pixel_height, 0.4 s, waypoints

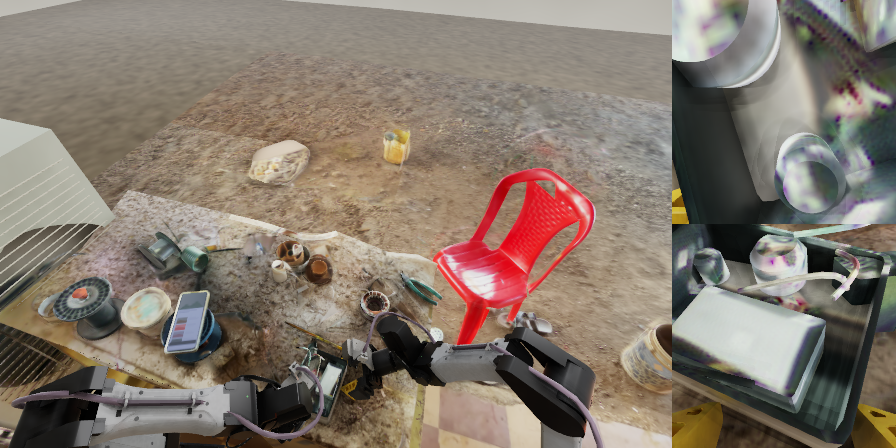R 36 816 271, -86 51 -10, -4 13 99, 64. L -99 825 195, 22 93 29, 77 2 -64, 49. Camera 851, 1 71 70, 100 -2 0

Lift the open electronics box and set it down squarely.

R343374033501502499499 L293407031501500497499
